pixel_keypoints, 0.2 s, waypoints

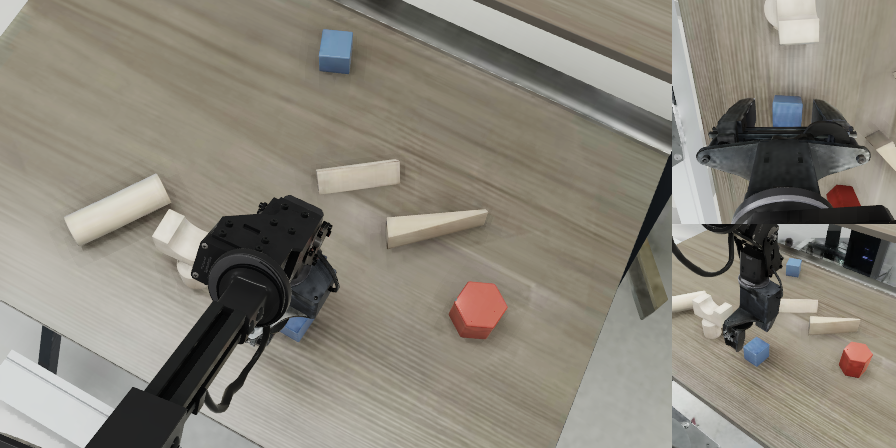R -45 61 737, -9 35 93, 49 -80 35, 51. Camera 761, 0 -37 -93

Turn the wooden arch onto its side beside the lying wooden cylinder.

R467531468413647472462529475
